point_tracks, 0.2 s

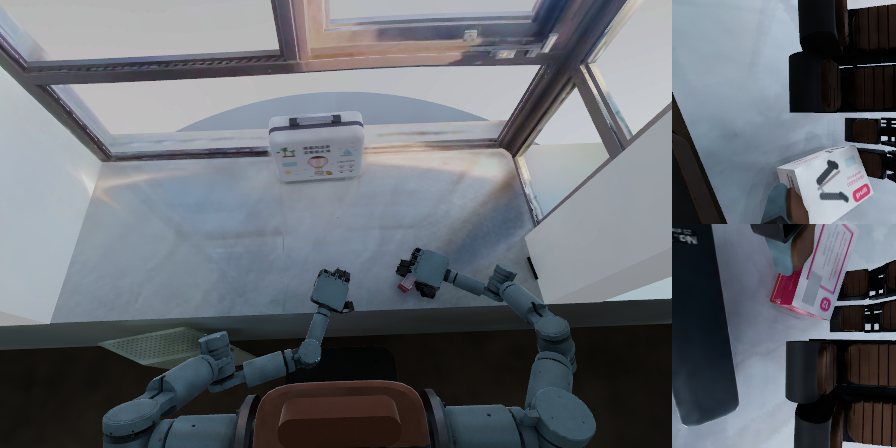R 265 192 1241, 2 39 92, 65 70 -31, 30, tips -70 -76 105, -77 -118 114, -52 -124 110, -14 -82 62, 5 -92 53. L 1 238 1236, -19 41 89, -3 -91 41, 51, tips -73 74 107, -83 140 115, -56 144 113, -12 83 62, 8 92 54. Camera 1244, -2 -44 -90
0: (416.8, 268.4, 1.130)
1: (405.2, 272.5, 1.248)
2: (415.2, 282.9, 1.233)
3: (-0.070, -0.076, 0.105)
4: (-0.077, -0.118, 0.114)
5: (-0.052, -0.124, 0.110)
6: (-0.014, -0.082, 0.062)
7: (0.005, -0.092, 0.053)
10: (343.5, 282.3, 1.129)
11: (336.1, 281.2, 1.251)
12: (336.7, 300.9, 1.222)
13: (-0.073, 0.074, 0.107)
14: (-0.083, 0.140, 0.115)
15: (-0.056, 0.144, 0.113)
16: (-0.012, 0.083, 0.062)
17: (0.008, 0.092, 0.054)

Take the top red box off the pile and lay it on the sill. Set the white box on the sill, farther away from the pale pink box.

0: (417.6, 267.1, 1.116)
1: (405.9, 271.2, 1.234)
2: (415.9, 281.6, 1.219)
10: (343.6, 281.7, 1.129)
11: (336.1, 280.4, 1.251)
12: (336.8, 300.4, 1.222)
15: (-0.057, 0.146, 0.113)
